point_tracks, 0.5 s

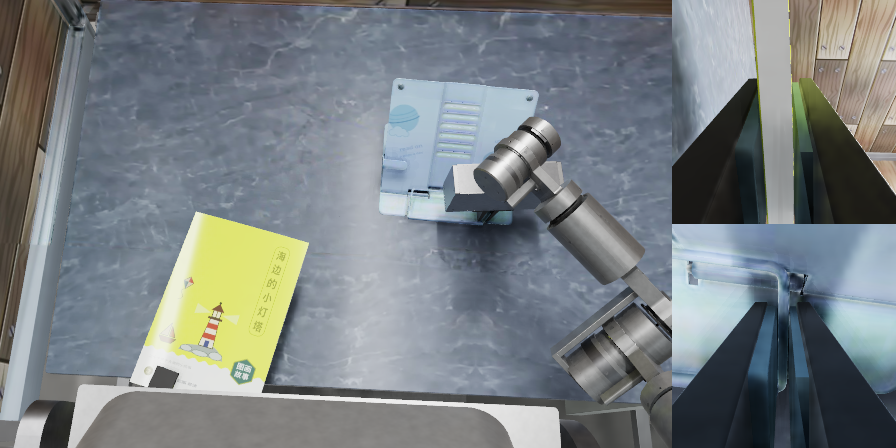R 238 -22 1005, 0 28 96, 100 -3 1, 4. L -222 203 814, 33 -89 32, 0 -34 -94, 7. Camera 957, 0 -33 -94
0: (503.2, 184.6, 0.890)
1: (476.7, 210.3, 1.005)
2: (491.3, 209.8, 1.005)
10: (126.0, 473.1, 0.776)
11: (163.3, 378.6, 0.802)
12: (168.7, 380.7, 0.827)

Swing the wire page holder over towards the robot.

0: (494.3, 198.5, 0.883)
1: (470.3, 221.9, 0.998)
2: (482.8, 223.0, 0.998)
10: (126.1, 473.2, 0.776)
11: (164.1, 378.9, 0.805)
12: (168.1, 380.5, 0.824)
